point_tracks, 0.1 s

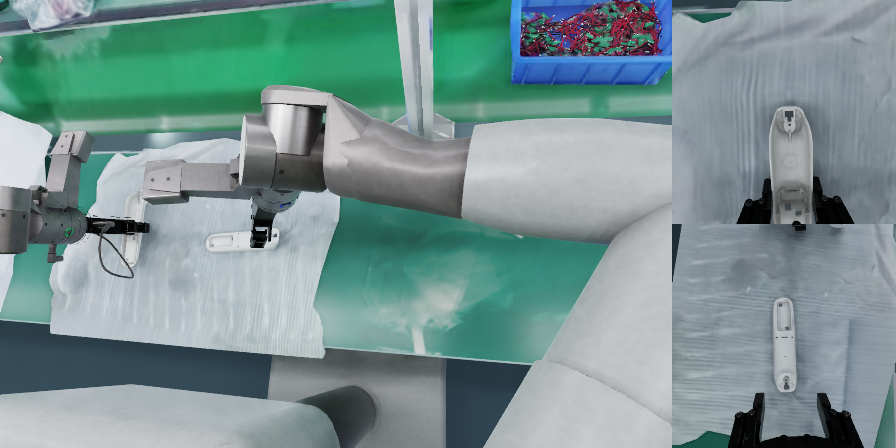R -117 -6 647, -27 25 93, 2 -97 26, 50. L -374 7 796, 22 4 97, 97 2 -23, 34. Camera 697, -21 -29 -93
0: (267.5, 195.5, 0.535)
1: (256.6, 242.9, 0.638)
2: (259.6, 198.0, 0.656)
10: (81.9, 225.1, 0.679)
11: (146.6, 228.0, 0.790)
12: (121.2, 227.5, 0.802)

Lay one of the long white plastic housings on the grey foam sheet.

0: (267.5, 195.5, 0.535)
1: (256.6, 243.0, 0.638)
2: (259.6, 198.1, 0.656)
10: (86.4, 226.3, 0.684)
11: (141.9, 228.9, 0.799)
12: (132.6, 228.7, 0.803)
